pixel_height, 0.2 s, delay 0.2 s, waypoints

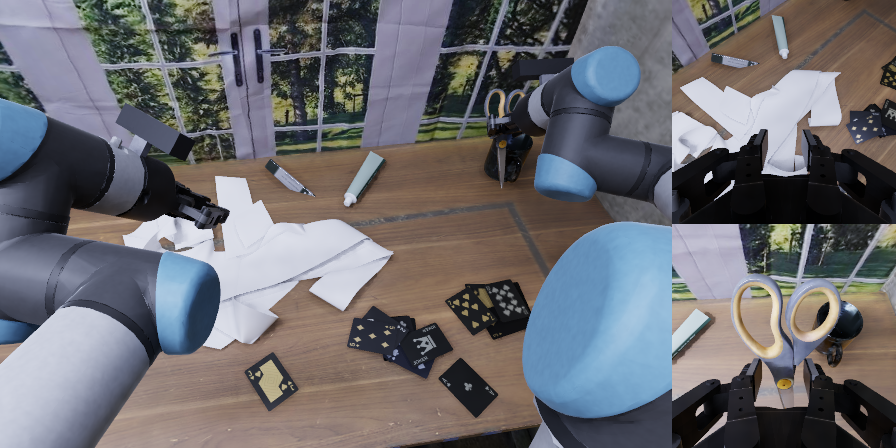R 333 529 660, -5 79 61, 100 0 8, 38. L -181 451 393, 34 82 46, 81 0 -59, 32. Camera 775, 0 78 63, 100 0 0

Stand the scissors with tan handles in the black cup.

R522091252521516499462 L208208324500500500501
